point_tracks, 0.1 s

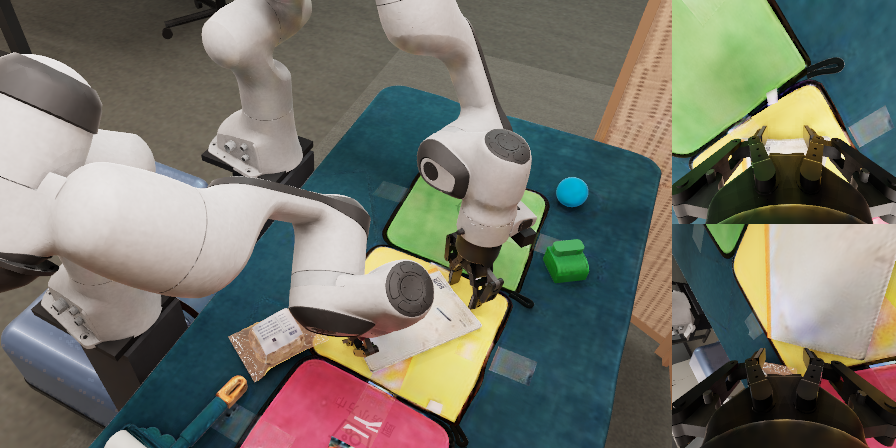R 11 168 1033, -25 27 93, 37 91 -17, 59. L 238 121 1098, -4 72 69, 45 63 -64, 55. Camera 904, 0 -69 -72
0: (362.0, 311.4, 0.921)
1: (333.7, 299.4, 1.039)
2: (350.8, 342.3, 1.026)
10: (478.4, 244.1, 1.015)
11: (477.2, 304.3, 1.074)
12: (453.3, 275.7, 1.122)

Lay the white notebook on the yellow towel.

0: (379.1, 309.1, 0.925)
1: (351.7, 296.9, 1.045)
2: (370.4, 339.1, 1.032)
10: (467.5, 252.3, 1.010)
11: (465.9, 311.6, 1.071)
12: (441.9, 282.1, 1.117)
